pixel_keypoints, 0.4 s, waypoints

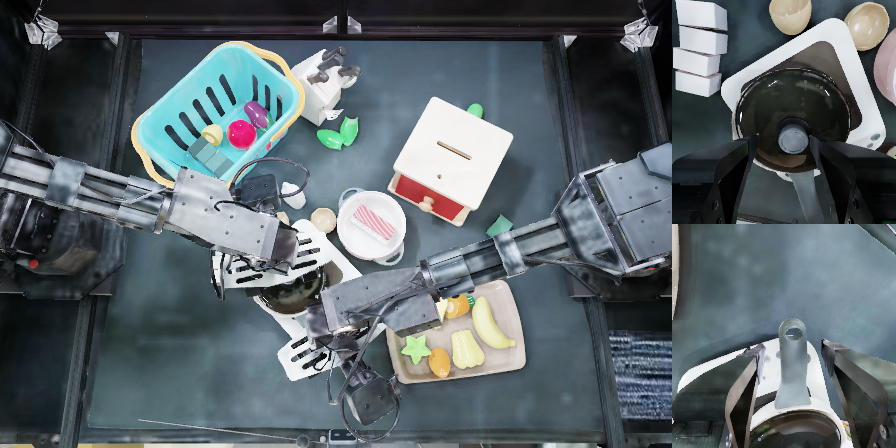R -12 191 692, -8 46 89, -87 41 -29, 41. L -81 80 705, -1 27 96, 97 -24 8, 44. Camera 799, 1 -27 -96

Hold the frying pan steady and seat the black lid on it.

R528639436535659448496691444 L418535422455554435409572435
